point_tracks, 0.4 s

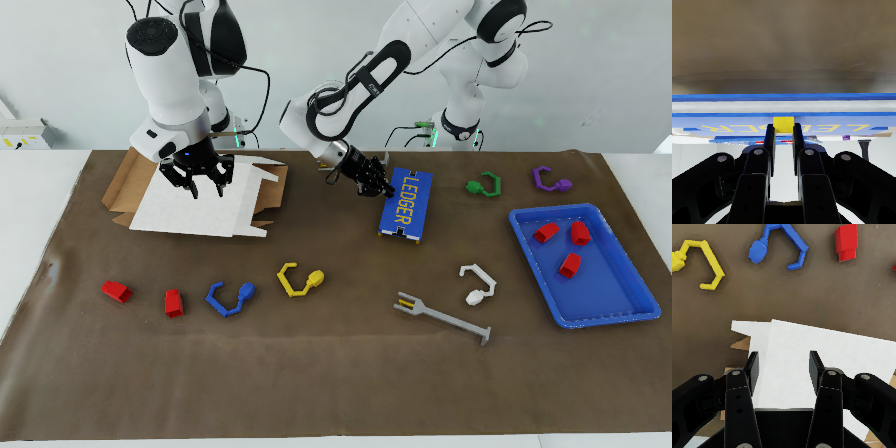R -268 -67 829, -3 58 81, -99 7 -9, 49. L 144 -88 1070, 78 53 34, 28 -78 56, 16. Camera 876, 2 -58 -82
0: (192.9, 149.7, 0.732)
1: (224.7, 190.9, 0.832)
2: (191.2, 193.0, 0.826)
10: (355.4, 165.9, 1.029)
11: (390.6, 186.6, 1.080)
12: (387.9, 196.5, 1.060)

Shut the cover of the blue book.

0: (192.9, 149.8, 0.732)
1: (224.7, 190.9, 0.832)
2: (191.3, 193.0, 0.826)
10: (354.3, 170.3, 1.028)
11: (389.7, 192.2, 1.074)
12: (388.3, 197.7, 1.063)
